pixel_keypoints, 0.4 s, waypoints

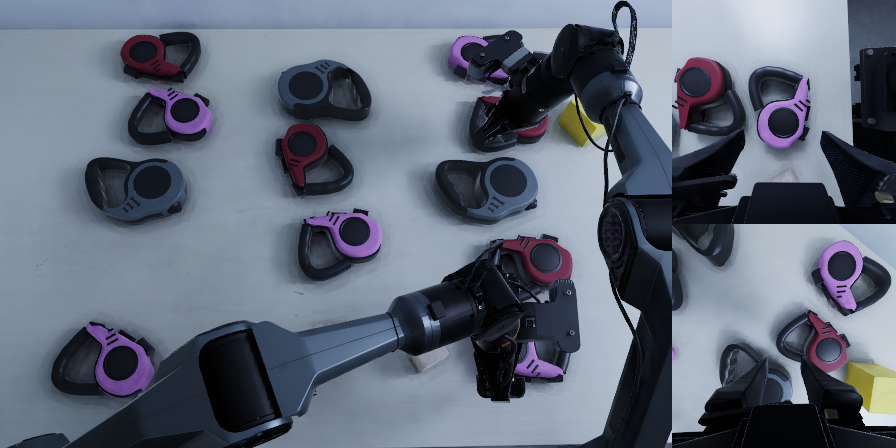R 244 -148 906, -18 21 96, 79 -55 27, 45. L 218 155 797, 33 36 87, -5 93 -36, 99. Camera 851, 2 -40 -92

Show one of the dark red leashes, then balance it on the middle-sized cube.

R693301496640368497669337496 L607568457629676464613535468
